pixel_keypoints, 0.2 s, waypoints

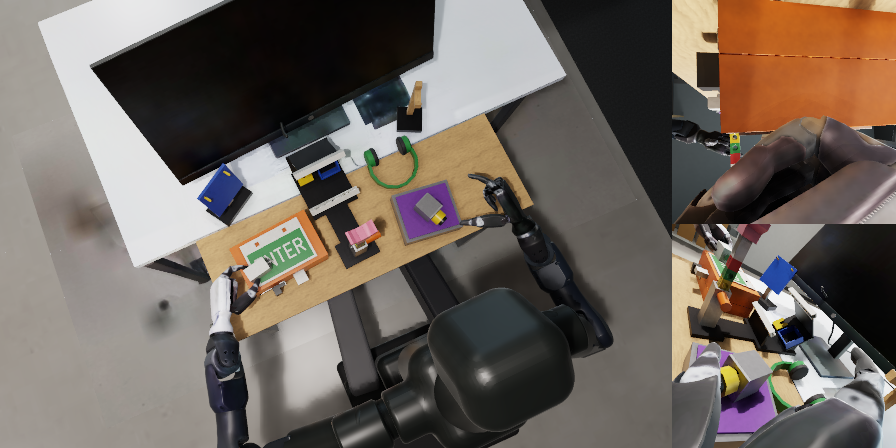R 308 -58 1316, -99 -9 10, 4 -93 -37, 98, tips 19 63 174, 20 177 182, 0 92 117, -19 97 120, -36 104 117. L -203 122 1349, 70 -52 48, -64 -76 11, 31, tips -3 93 164, -2 143 176, 10 97 113, 24 100 112, 41 104 109. Camera 1456, 0 -20 -98

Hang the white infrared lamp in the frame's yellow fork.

L377613473415564475420574478t500500500
